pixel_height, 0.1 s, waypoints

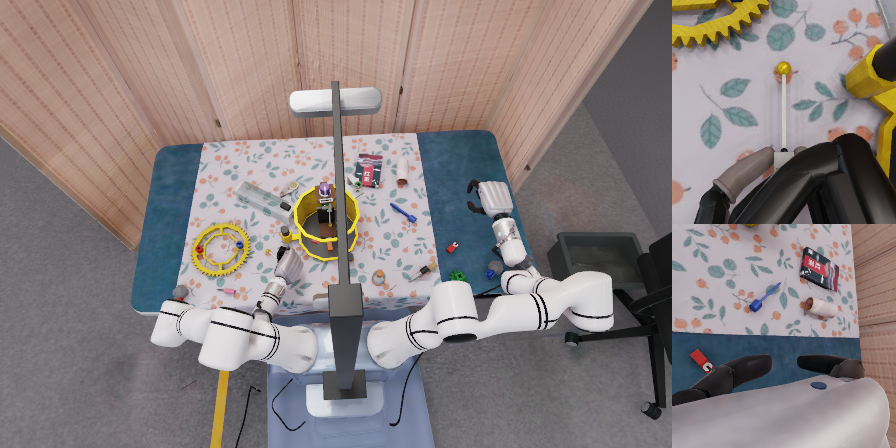R 388 983 620, -49 75 44, 0 -51 86, 22, tips -7 99 117, -22 118 147, -26 82 95, -39 82 75, -57 86 66. L -201 1196 498, -31 90 32, 69 -2 72, 14, tips 13 96 110, 38 118 138, 39 81 90, 54 82 79, 65 87 60. Camera 1245, -1 88 48, 100 2 0

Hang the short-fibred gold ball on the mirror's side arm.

R469198261500500500506t500500499i500500500 L275249106486488465491r500500500
